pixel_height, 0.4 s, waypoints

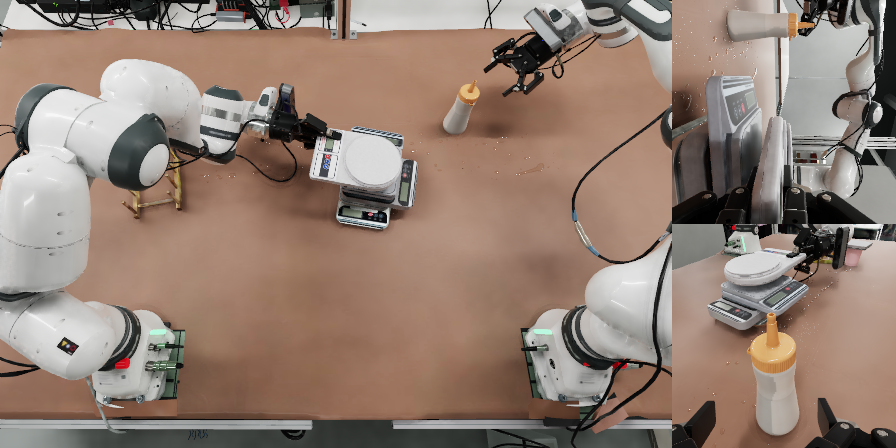R 430 884 750, -76 53 -37, -44 0 90, 84. L 2 895 581, 97 6 -23, 6 -100 -2, 21. Camera 1036, 0 93 36, 100 0 0

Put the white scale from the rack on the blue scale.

R493084152500500500499 L335141123500500495479
